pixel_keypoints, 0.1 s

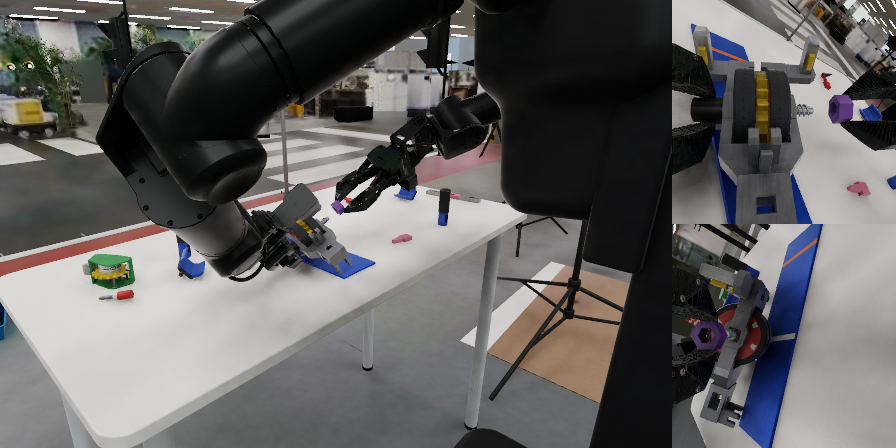R 13 -42 992, -73 65 -20, 63 54 -55, 27. L -99 55 957, 18 12 98, 67 71 -21, 24. Camera 403, 0 -94 -34

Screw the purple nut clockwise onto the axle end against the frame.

R542424500501472493507479508 L436533500456544503450533498
